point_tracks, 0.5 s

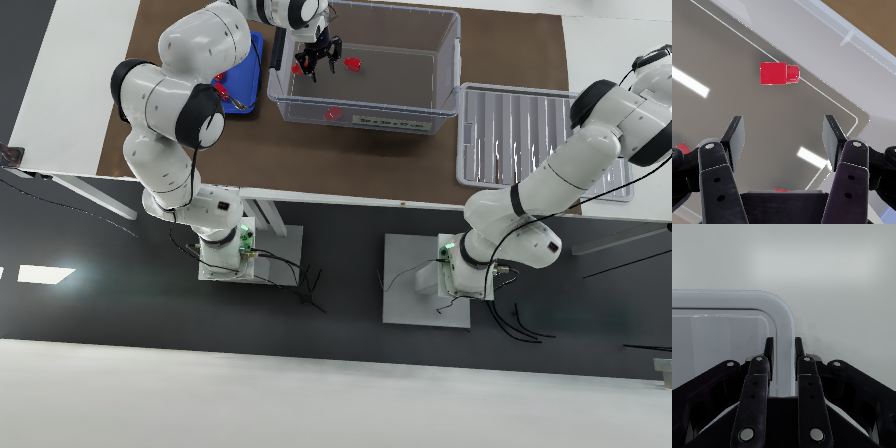R 1005 -394 1317, 2 0 100, 100 10 -2, 21. L -40 -456 1159, 11 47 87, -87 46 -14, 62. Camera 1180, 1 -26 -97
0: (654.0, 99.1, 1.197)
1: (619.7, 110.0, 1.317)
2: (631.6, 111.1, 1.317)
10: (316.9, 39.2, 1.054)
11: (311.1, 80.0, 1.153)
12: (334.6, 69.1, 1.165)

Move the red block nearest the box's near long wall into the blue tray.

0: (654.1, 99.1, 1.197)
1: (622.7, 110.2, 1.317)
2: (628.6, 110.8, 1.317)
10: (328.4, 49.4, 1.068)
11: (320.6, 86.3, 1.173)
12: (330.1, 65.4, 1.194)
